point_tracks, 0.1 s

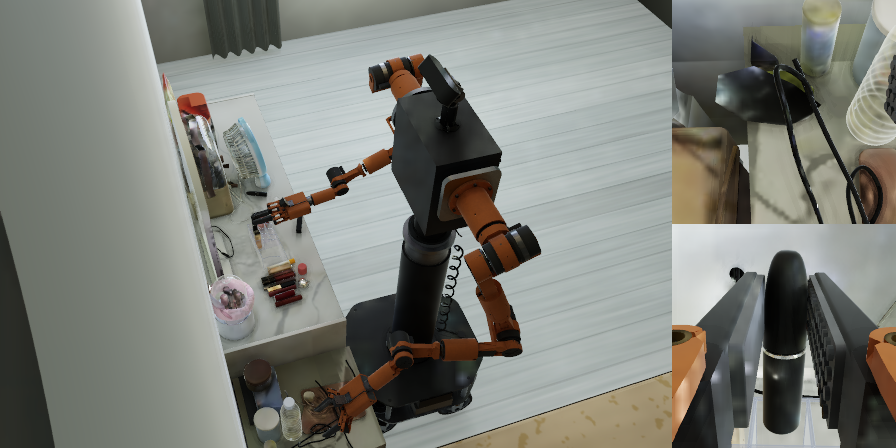R -279 -16 2285, -92 33 -19, -38 -71 59, 16. L -43 568 1858, -69 63 36, -30 -70 65, 72. Base. Camera 1839, 0 -66 -76
0: (288.6, 208.3, 2.308)
1: (258.0, 223.0, 2.274)
2: (254.9, 215.8, 2.295)
10: (350.3, 401.0, 1.815)
11: (316.3, 409.1, 1.888)
12: (325.5, 438.1, 1.828)
base: (0.000, 0.000, 0.000)

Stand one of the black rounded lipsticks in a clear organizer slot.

0: (288.4, 209.2, 2.311)
1: (257.2, 222.4, 2.281)
2: (255.3, 218.0, 2.294)
10: (350.3, 400.9, 1.815)
11: (316.3, 409.1, 1.888)
12: (325.6, 438.1, 1.828)
